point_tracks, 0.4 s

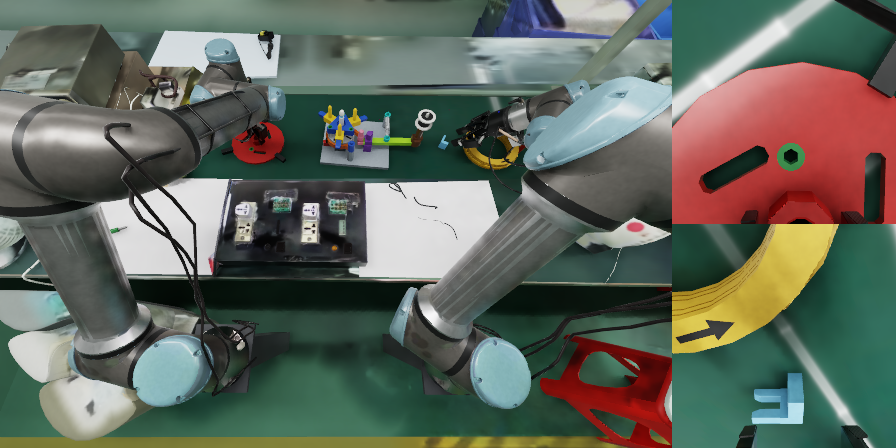R 415 -297 861, -54 2 84, -48 81 -33, 50. L -288 -313 914, 0 38 93, -79 -56 23, 50. Camera 753, 0 -38 -93
0: (495.1, 124.7, 0.760)
1: (460.8, 130.0, 0.873)
2: (454.1, 144.3, 0.850)
10: (245.8, 111.6, 0.803)
11: (249.8, 133.1, 0.922)
12: (263.6, 142.5, 0.906)

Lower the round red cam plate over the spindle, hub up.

0: (495.1, 124.7, 0.760)
1: (460.7, 130.1, 0.873)
2: (454.2, 144.3, 0.850)
10: (246.2, 112.8, 0.807)
11: (254.1, 136.8, 0.922)
12: (259.8, 140.7, 0.915)
